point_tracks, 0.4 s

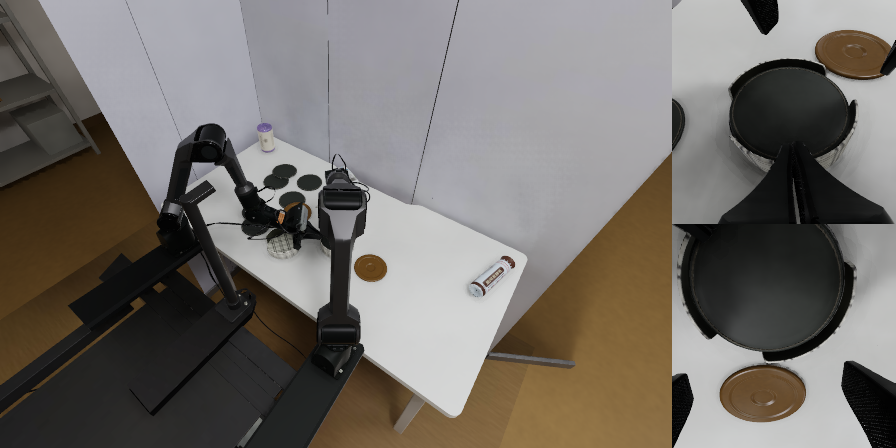R 35 40 1059, 14 75 65, 58 -59 56, 99. L -58 38 1100, 85 36 38, -2 74 -67, 0. Camera 890, 0 -67 -74
0: (341.9, 207.2, 0.981)
1: (336.0, 248.1, 1.026)
2: (356.8, 225.3, 1.092)
10: (285.9, 222.3, 1.055)
11: (318.4, 237.8, 1.093)
12: (318.8, 233.3, 1.107)

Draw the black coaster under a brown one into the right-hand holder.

0: (343.9, 207.5, 0.978)
1: (337.3, 248.2, 1.025)
2: (358.1, 224.9, 1.091)
10: (286.4, 221.6, 1.052)
11: (319.2, 236.8, 1.090)
12: (319.5, 232.3, 1.103)
